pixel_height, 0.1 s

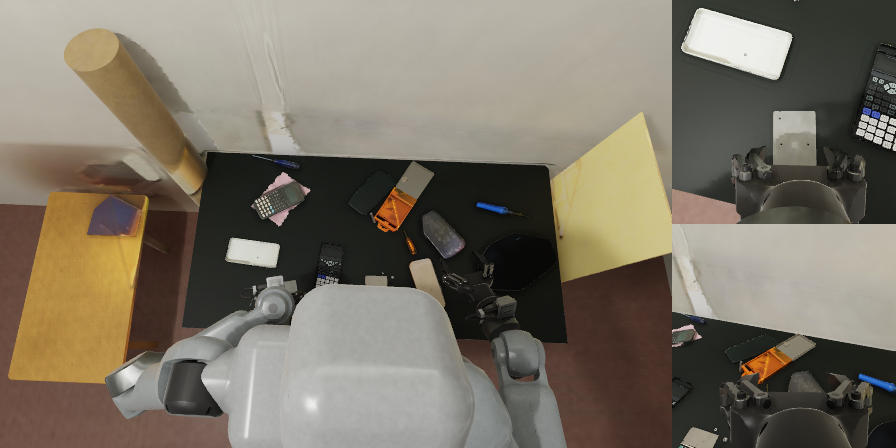R 336 1035 229, -19 55 81, 97 -1 24, 89. L -142 1237 140, -4 98 21, 99 0 17, 80. Camera 1274, 1 96 29, 100 -1 0

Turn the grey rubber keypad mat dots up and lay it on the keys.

L287298035500501501499
